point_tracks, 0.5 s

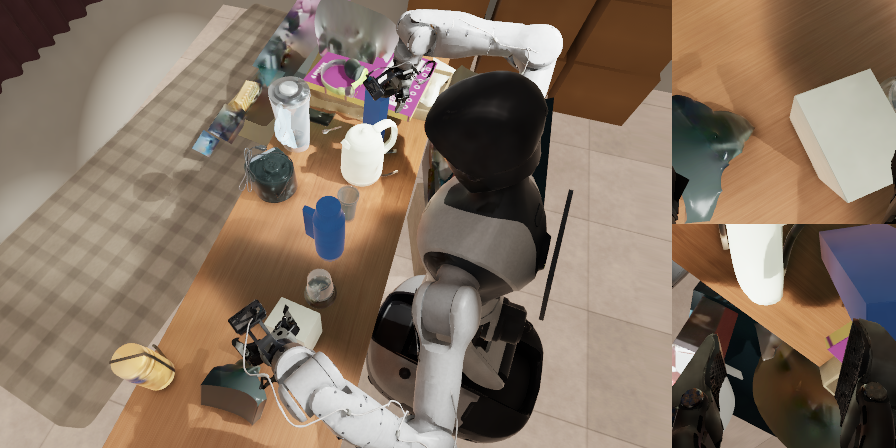R 181 -388 1272, -15 54 83, -42 -79 44, 67. L -168 233 892, -52 -21 83, 76 -57 33, 120. Camera 1165, 0 -51 -86
0: (403.0, 71.5, 1.172)
1: (398.9, 112.6, 1.252)
2: (385.9, 94.7, 1.291)
10: (283.0, 352.8, 0.793)
11: (286.2, 307.4, 0.915)
12: (235.5, 348.0, 0.870)

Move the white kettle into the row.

0: (399.7, 80.1, 1.181)
1: (399.4, 119.9, 1.262)
2: (385.3, 103.1, 1.301)
